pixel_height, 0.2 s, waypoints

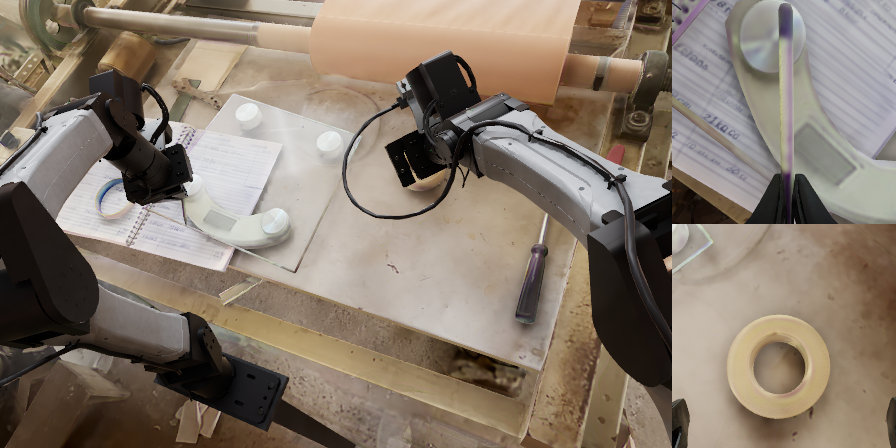R 11 596 492, -22 78 59, 93 -2 37, 98. L -409 578 465, -10 96 25, 96 3 28, 6. Camera 695, -20 83 52, 97 23 0

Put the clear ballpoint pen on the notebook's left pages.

R426157083498496500501 L143172141508516499494
